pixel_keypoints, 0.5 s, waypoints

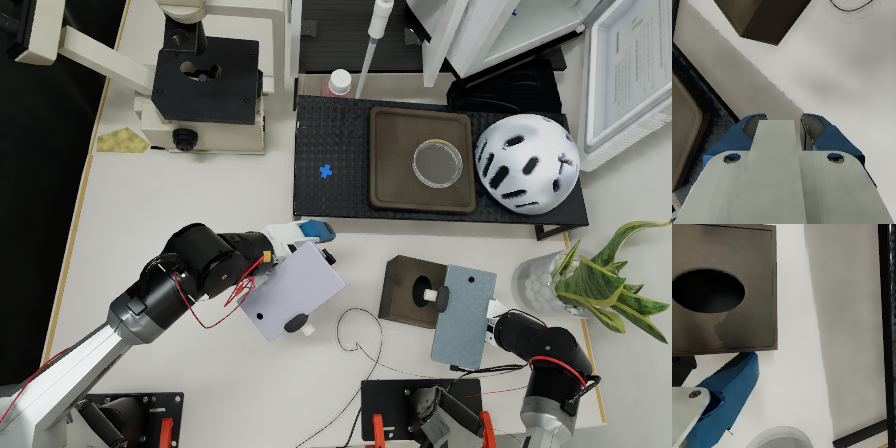R 228 152 811, -26 -7 96, 21 -98 -1, 56. L -30 29 710, 45 4 89, -73 59 34, 26. Camera 854, 13 -24 -96

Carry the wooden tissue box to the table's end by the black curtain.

R622636504575644490584592501 L428542553463557537475534548
